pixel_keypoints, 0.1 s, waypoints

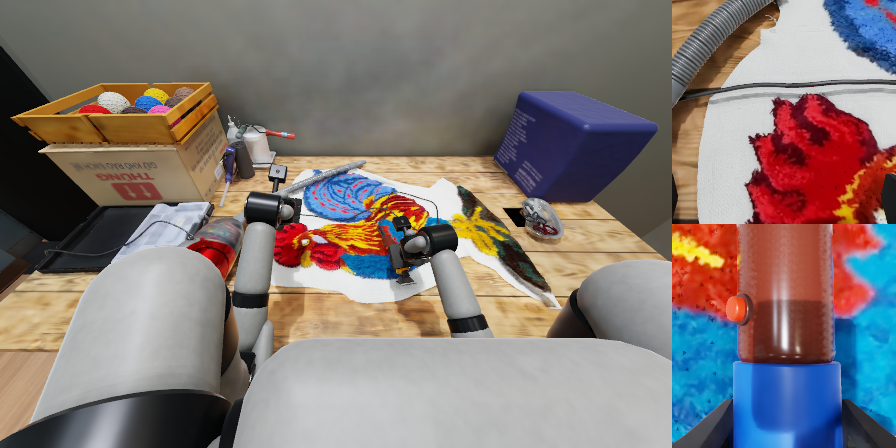R 195 108 697, -7 31 95, 98 -14 12, 44. L -170 -50 662, -12 -9 99, 98 14 14, 89. Base. Camera 627, 0 -70 -71

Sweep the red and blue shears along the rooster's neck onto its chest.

R578540499558552502565550495 L437476501461479501424471499 B500500500
